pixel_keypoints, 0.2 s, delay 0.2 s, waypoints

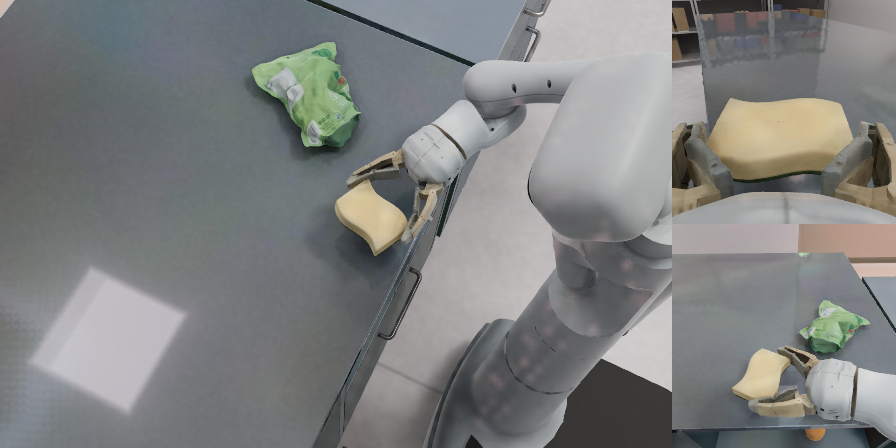R 65 -22 1314, -73 68 -7, -67 -68 30, 108. Camera 1602, 0 -40 -92

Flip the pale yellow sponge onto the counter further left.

R596399497555492483528460507
